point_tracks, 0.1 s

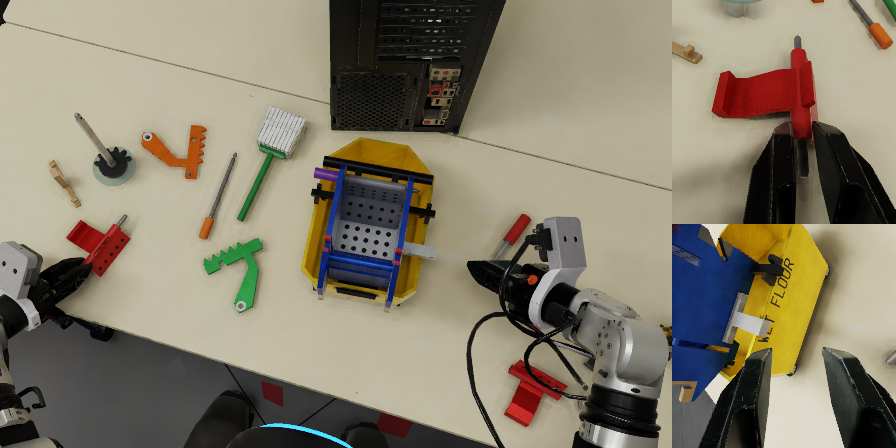R 176 50 843, -60 -34 73, 77 2 64, 30. L -340 56 947, 55 -49 67, 83 42 -37, 12. Camera 942, 0 -32 -95
0: (568.5, 309.8, 0.755)
1: (470.7, 266.8, 0.827)
2: (497.2, 266.1, 0.859)
10: (3.3, 318.6, 0.866)
11: (89.6, 271.6, 0.941)
12: (72.8, 260.9, 0.953)

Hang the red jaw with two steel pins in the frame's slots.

0: (562.0, 306.7, 0.734)
1: (465.0, 263.5, 0.810)
2: (489.4, 258.9, 0.834)
10: (-5.6, 315.3, 0.842)
11: (80.9, 266.2, 0.920)
12: (70.2, 259.4, 0.927)
